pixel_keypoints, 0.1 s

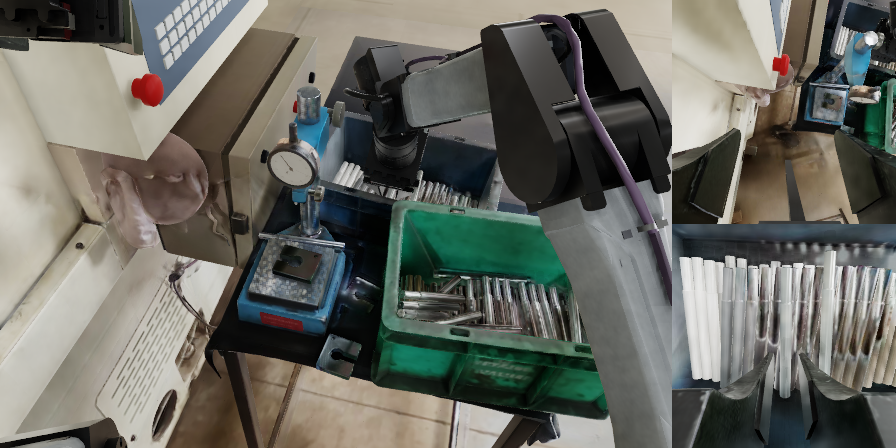R 86 -55 812, 12 17 98, 95 25 -16, 22. L -198 -143 386, 5 -20 98, 100 6 -4, 87. Camera 617, 3 -68 -73

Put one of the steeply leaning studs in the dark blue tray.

R562376422547413434577426432 L126160500308220500170211500
